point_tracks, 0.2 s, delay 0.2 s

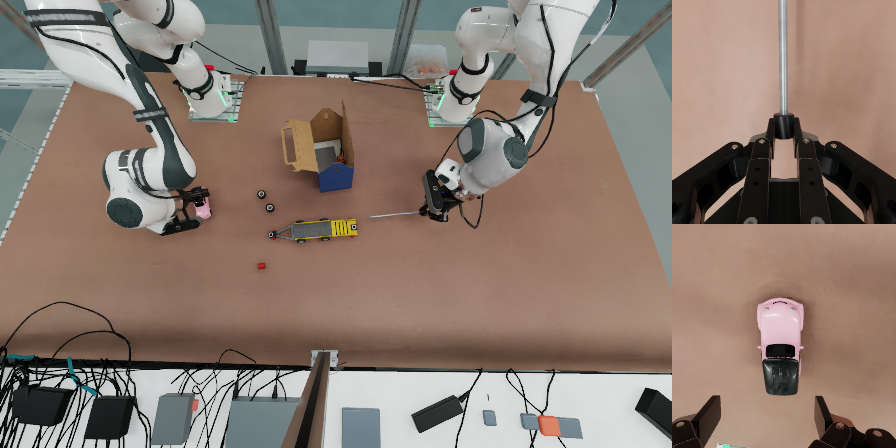R -495 -98 900, -11 -20 97, -97 23 -6, 81. L 303 -44 889, -27 32 91, -10 -95 31, 20. Camera 932, 1 -32 -95
0: (175.9, 199.4, 0.783)
1: (207.5, 192.6, 0.903)
2: (178.2, 199.0, 0.897)
10: (448.1, 196.5, 0.780)
11: (423.7, 205.7, 0.895)
12: (426.1, 216.7, 0.883)

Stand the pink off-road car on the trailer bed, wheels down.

0: (174.6, 198.2, 0.784)
1: (205.2, 191.7, 0.906)
2: (175.8, 198.8, 0.896)
10: (448.1, 196.5, 0.780)
11: (424.3, 208.4, 0.892)
12: (425.5, 213.9, 0.886)
